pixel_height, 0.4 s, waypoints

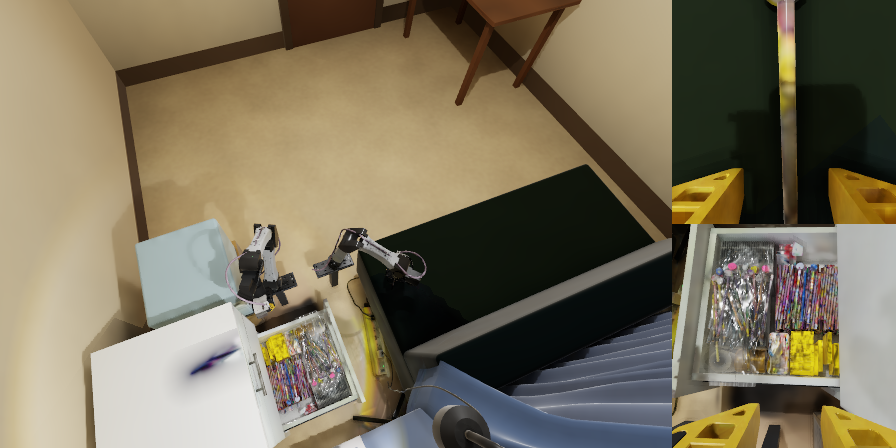R -285 1389 329, 22 82 -53, -93 1 -37, 30. L 297 1619 562, 9 96 28, 94 1 -33, 41. Camera 1914, 0 89 46, 100 0 0

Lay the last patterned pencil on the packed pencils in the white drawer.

R266310525500500500500 L395275294500499500501
